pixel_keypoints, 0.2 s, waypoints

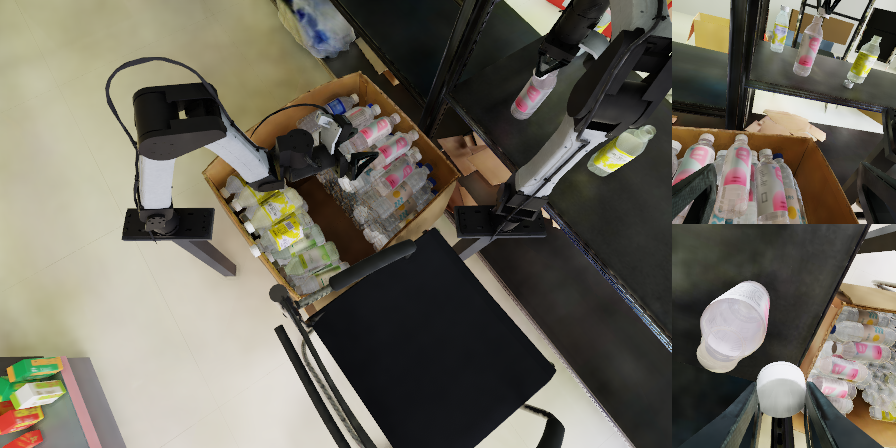R 457 -344 795, -2 35 94, -58 76 -29, 30. L 61 -188 845, 88 -37 30, 48 71 -52, 91. Camera 829, 0 -33 -94

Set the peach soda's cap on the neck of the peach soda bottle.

R748190497717253496708272500 L477406489538409489513356481
